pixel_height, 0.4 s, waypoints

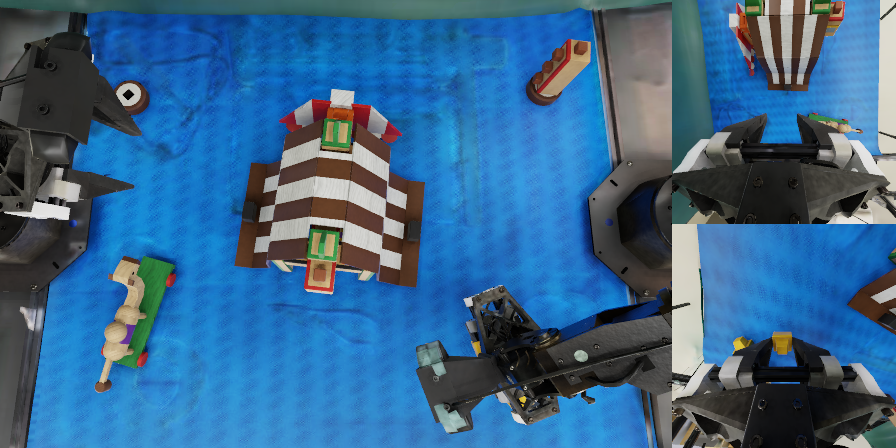R 207 640 -37, 0 100 0, -35 0 94, 30. L -216 448 164, 45 89 3, -9 8 -99, 48. Camera 678, 0 98 20, 100 0 0

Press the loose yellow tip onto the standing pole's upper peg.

R533238108499506505470 L122156230500500500501
